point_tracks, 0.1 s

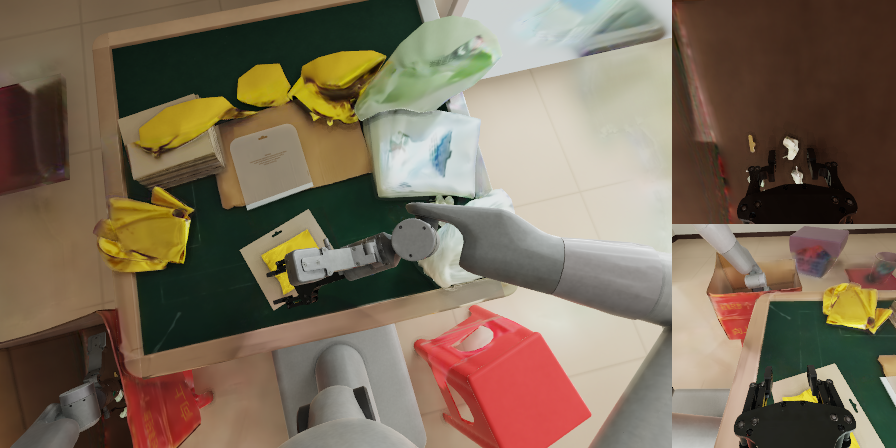R -102 112 529, -86 35 36, -30 -94 19, 43. L -626 456 887, -25 19 95, 91 -28 30, 38. Camera 703, -1 -19 -98
0: (337.3, 266.6, 0.485)
1: (284.4, 303.1, 0.523)
2: (275.5, 269.4, 0.534)
10: (111.0, 387.6, 0.773)
11: (140.8, 369.9, 0.896)
12: (119.2, 378.2, 0.879)

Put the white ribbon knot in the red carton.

0: (337.3, 266.6, 0.485)
1: (284.4, 303.4, 0.522)
2: (275.4, 269.2, 0.535)
10: (107.9, 389.1, 0.762)
11: (138.5, 371.1, 0.885)
12: (116.5, 379.6, 0.867)
